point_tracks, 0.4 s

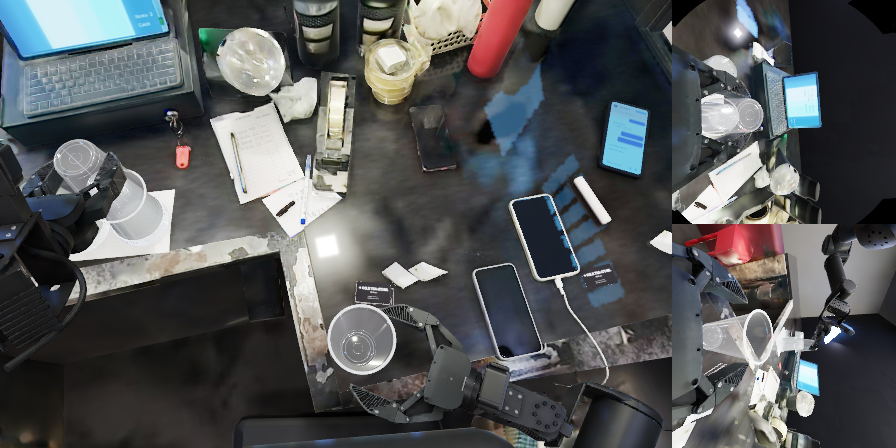R 29 167 645, -91 -28 30, 37 -86 34, 104. L -342 -83 622, -12 -64 76, 99 -12 6, 64. Camera 747, 0 -37 -93
0: (439.1, 372.3, 0.610)
1: (340.5, 383.8, 0.624)
2: (371.4, 300.8, 0.666)
10: (56.7, 218.7, 0.531)
11: (118.5, 160.5, 0.625)
12: (56.1, 167.2, 0.620)

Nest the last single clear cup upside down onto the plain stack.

0: (434.1, 370.0, 0.611)
1: (341.3, 366.7, 0.632)
2: (362.1, 311.9, 0.660)
10: (79.4, 234.5, 0.577)
11: (128.8, 179.5, 0.671)
12: (81.9, 184.8, 0.668)
